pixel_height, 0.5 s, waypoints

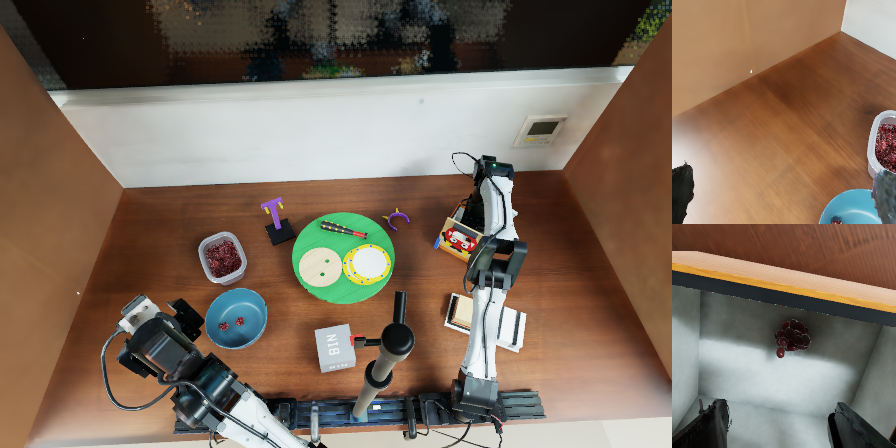R 396 930 610, 6 100 1, -42 3 -91, 46. L -363 673 222, -70 45 55, 62 -1 79, 90. Camera 1012, -1 83 55, 100 2 0

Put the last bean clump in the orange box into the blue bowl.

R472228078497503499501 L152325340500500500501
